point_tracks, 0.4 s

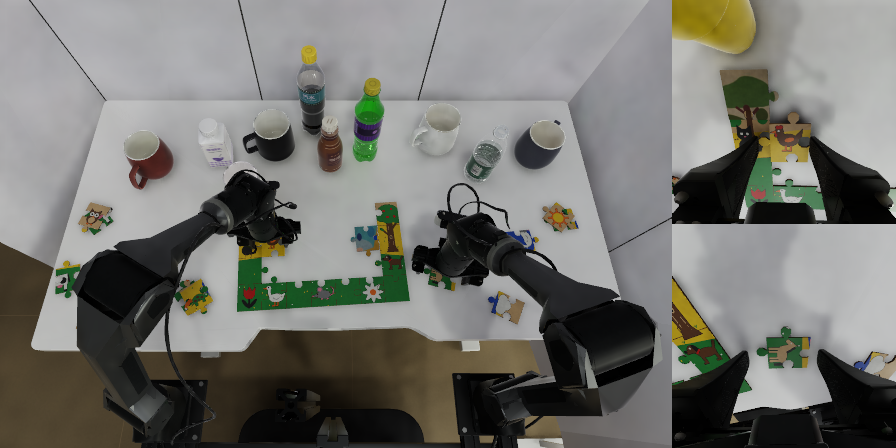R 221 103 861, 1 40 92, 97 23 -11, 87. L -143 38 887, -1 41 91, 100 -5 4, 63. Camera 850, 0 -40 -92
0: (456.7, 254.0, 0.751)
1: (416.4, 267.2, 0.867)
2: (467.5, 279.5, 0.855)
10: (260.6, 218.4, 0.777)
11: (288.6, 240.8, 0.889)
12: (249.9, 242.7, 0.886)

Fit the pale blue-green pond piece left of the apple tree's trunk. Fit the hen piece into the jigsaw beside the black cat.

0: (455.3, 254.8, 0.759)
1: (415.6, 267.6, 0.875)
2: (466.3, 280.1, 0.863)
10: (261.3, 217.9, 0.780)
11: (287.8, 240.2, 0.891)
12: (251.9, 242.1, 0.888)
